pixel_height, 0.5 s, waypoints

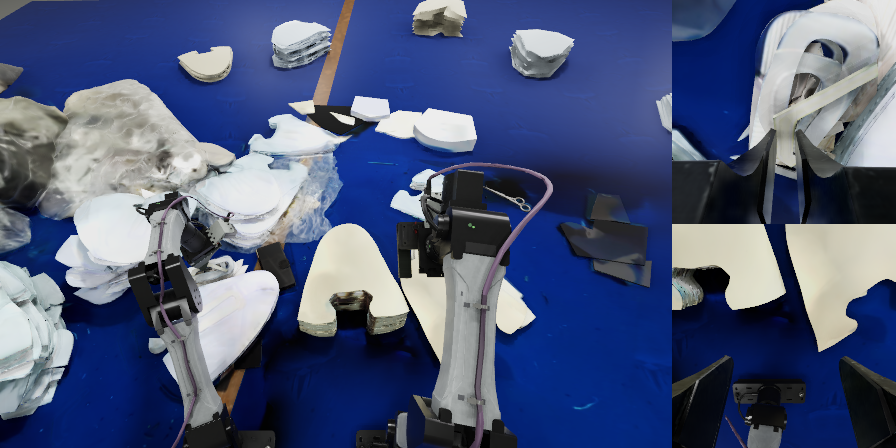R 177 560 322, 1 89 45, 100 0 0, 87. L -413 831 508, 18 98 11, 57 -1 -82, 15. Camera 873, -1 78 62, 100 1 0

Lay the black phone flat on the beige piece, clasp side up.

R428271313 L203264041500500500553
